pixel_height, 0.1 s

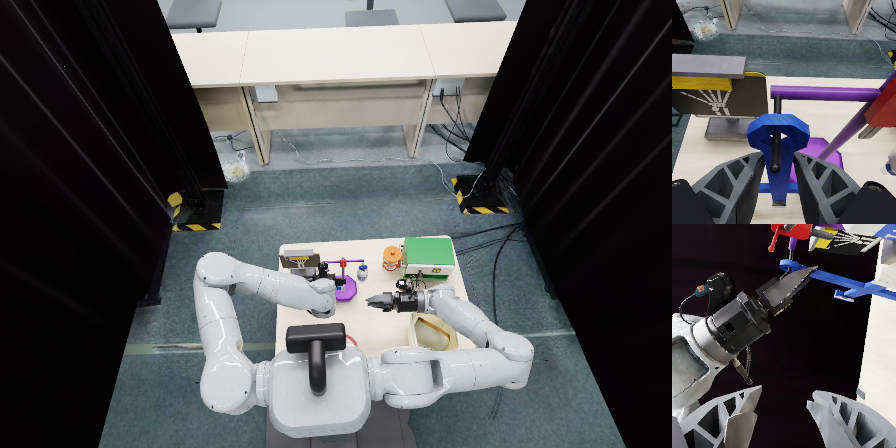R 97 1154 445, -100 6 2, 6 100 7, 40. L -61 1186 565, -2 76 65, 100 -2 5, 20. Camera 1414, -1 83 56, 100 2 0

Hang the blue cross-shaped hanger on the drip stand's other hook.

R370304260500500500501 L324275225510500502480
